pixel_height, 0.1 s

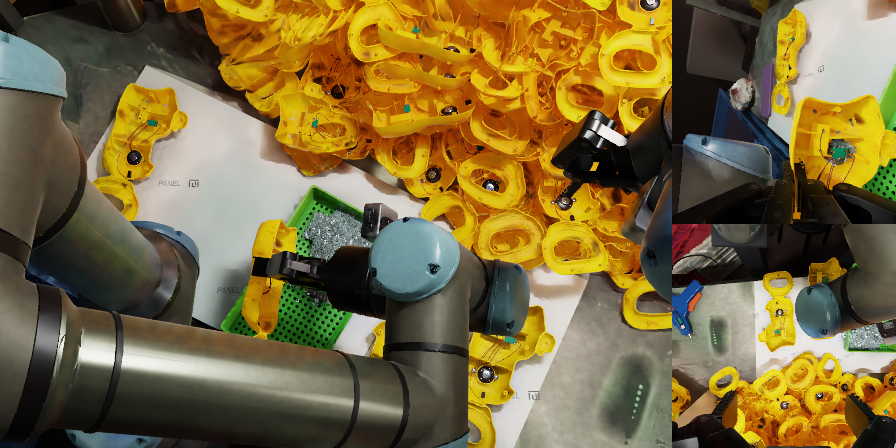R 245 573 201, -1 100 0, -86 0 50, 87. L -88 840 223, -83 51 24, 52 85 1, 4. Camera 998, 0 95 32, 100 0 0

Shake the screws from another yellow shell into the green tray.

R619213425500500500501 L282274156508500533497
